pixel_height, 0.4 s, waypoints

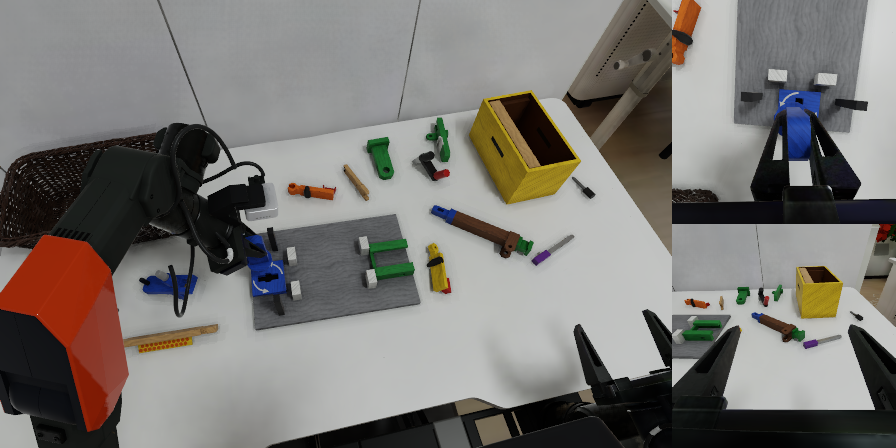R 355 513 151, -19 -5 98, 98 2 19, 92. L -117 557 286, 47 87 13, 25 1 -97, 14. Camera 671, 0 86 51, 100 0 0

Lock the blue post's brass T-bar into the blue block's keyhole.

L264258090497510498486
